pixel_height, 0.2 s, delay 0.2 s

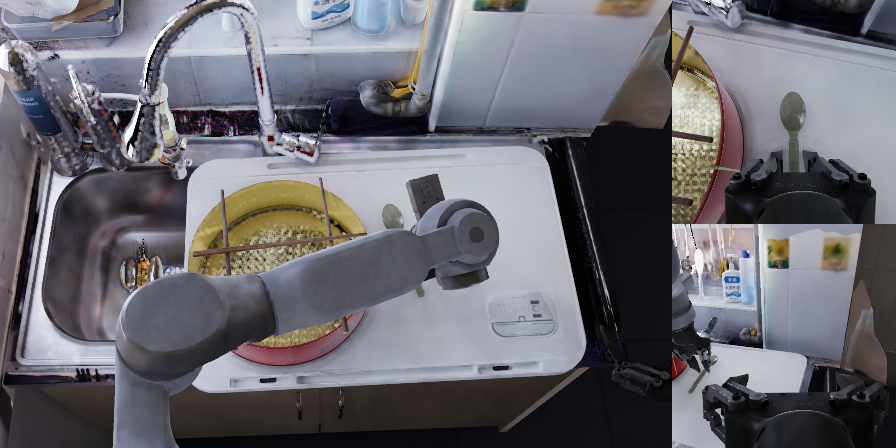R 395 936 346, -28 27 92, 95 -2 30, 102. L 107 1082 514, -12 91 40, 96 0 29, 24. Camera 1095, 0 89 46, 100 0 0

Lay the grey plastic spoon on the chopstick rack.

L403247012500500500476
